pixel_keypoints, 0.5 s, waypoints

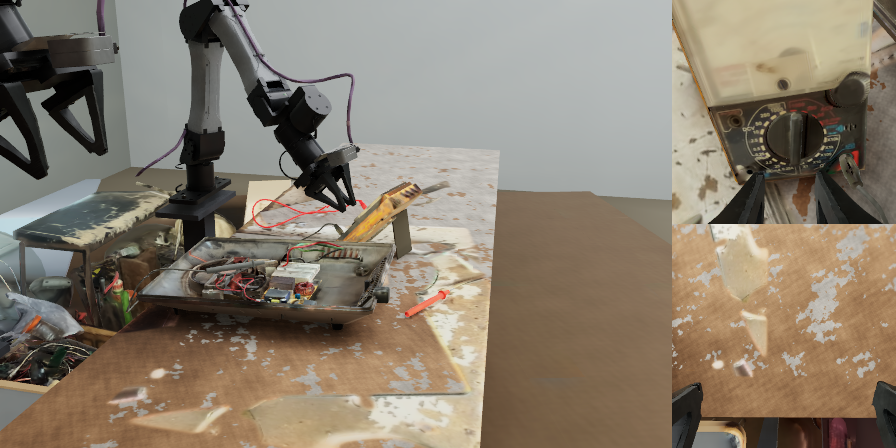R -249 -66 626, 48 86 16, -23 30 -93, 90. L 18 -40 1280, 60 79 -12, -62 36 -70, 26. Camera 448, 0 -95 -31

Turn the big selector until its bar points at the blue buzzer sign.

L482415495513495496525483493
